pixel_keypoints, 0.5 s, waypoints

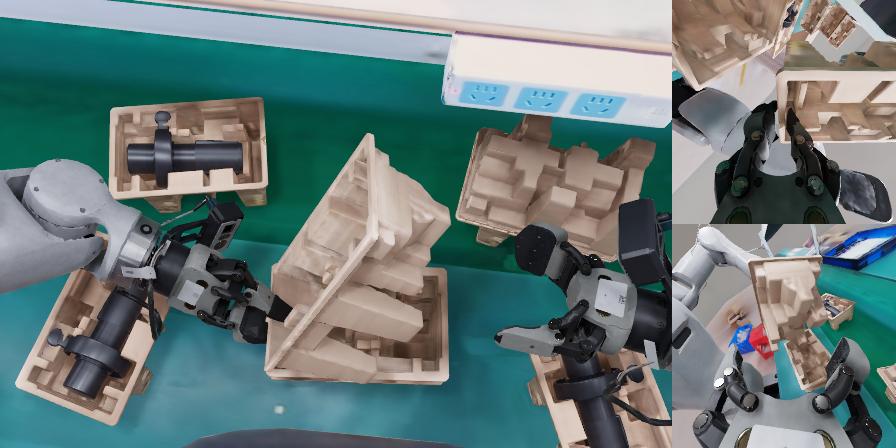R 154 54 665, -95 -25 18, 30 -65 70, 120. L -64 99 773, 88 43 19, 45 -64 -62, 10. Camera 1042, 0 -31 -95

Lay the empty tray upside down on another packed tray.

R771658497637682461650522485 L357598494466647457461670454
